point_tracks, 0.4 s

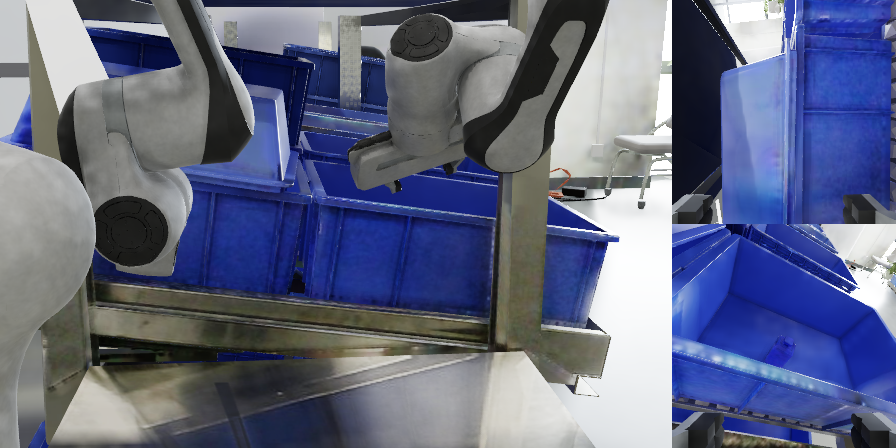R 124 -70 1109, 10 50 86, 95 -32 7, 70. L -217 -56 974, -10 -22 97, -15 97 21, 78. Camera 451, 0 -97 -24
0: (422.0, 124.8, 1.005)
1: (393.0, 185.2, 1.105)
2: (451.5, 165.7, 1.112)
10: (152.3, 198.1, 0.858)
11: (160.3, 217.5, 0.984)
12: (168.3, 141.8, 0.964)

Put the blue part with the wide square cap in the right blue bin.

0: (419.6, 122.4, 1.007)
1: (391.1, 181.3, 1.109)
2: (449.7, 161.2, 1.115)
10: (152.3, 198.1, 0.858)
11: (160.4, 217.6, 0.984)
12: (168.3, 141.6, 0.964)
